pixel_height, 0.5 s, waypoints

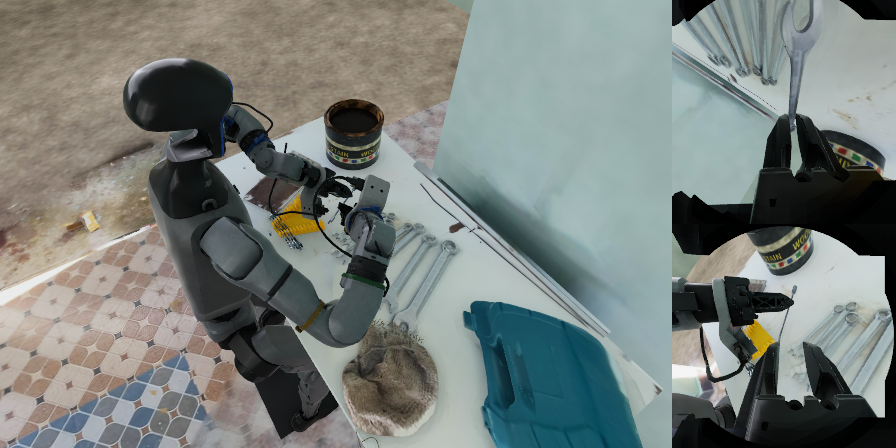R 32 672 564, -14 62 77, 91 39 -15, 26. L 25 716 660, 73 67 15, -61 53 59, 8. Camera 783, 0 78 62, 100 0 0

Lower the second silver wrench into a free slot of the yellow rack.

R347207106502499503499 L344189082490491474492
